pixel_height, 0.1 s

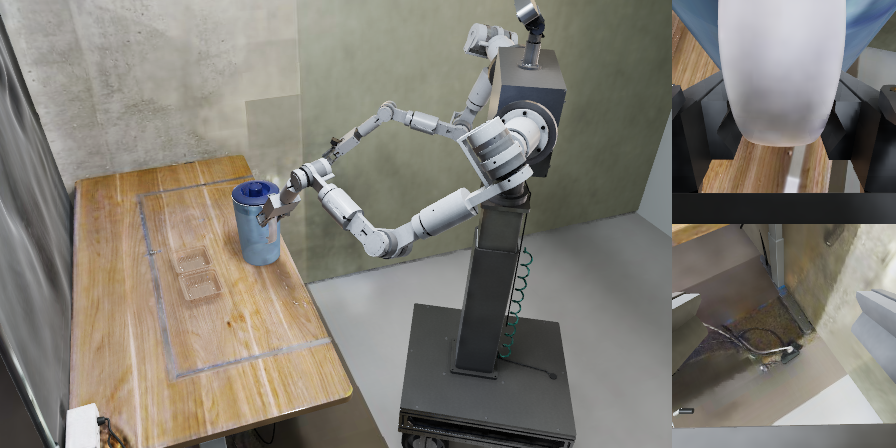R -60 1175 2173, -72 68 13, 18 0 98, 74. L -218 1084 1602, -34 77 55, 85 0 52, 32. Base. Camera 1288, 0 56 83, 100 0 0

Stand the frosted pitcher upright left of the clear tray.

R322162113500500500500 L270217219500501499468
